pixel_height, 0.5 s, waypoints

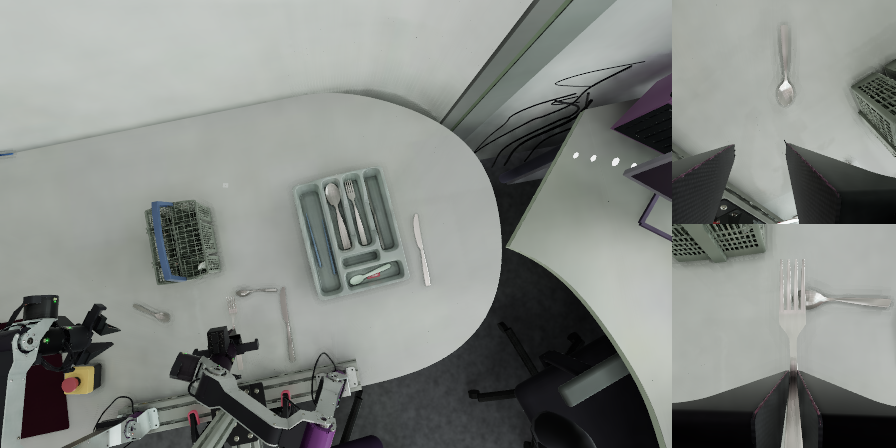R -286 994 -204, -7 94 34, 99 1 16, 7. L -574 913 -200, 27 96 -12, 42 -1 91, 34. Camera 1094, 0 99 10, 100 0 0

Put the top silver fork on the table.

R227337056501500499493 L112337182500501501501
